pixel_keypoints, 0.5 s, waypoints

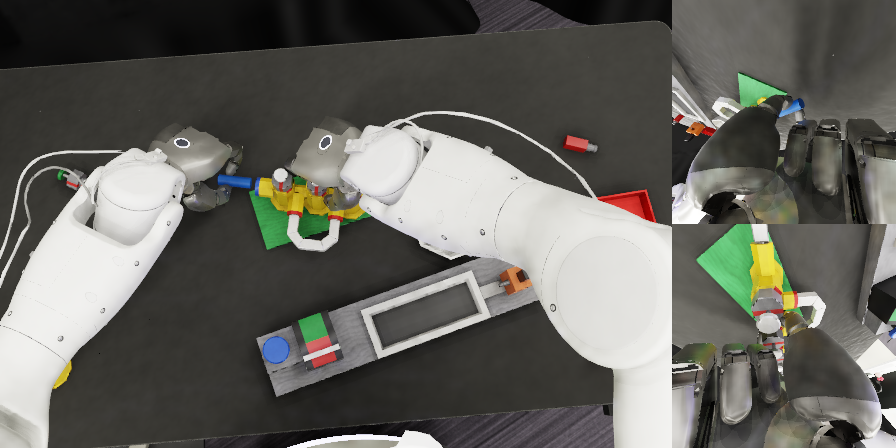R -22 -53 929, -1 25 97, 61 77 -20, 30, tips -49 -79 199, -47 -118 198, -28 -76 99, -8 -78 92, 10 -84 81. L -158 -64 955, 14 26 96, 13 -96 24, 13, tips -40 89 195, -39 110 196, -19 77 101, 2 79 94, 19 86 84. Camera 956, 0 -25 -97

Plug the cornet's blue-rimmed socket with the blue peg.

R483402500481438497489454503t500500500i500500500 L370396501398429499395448503
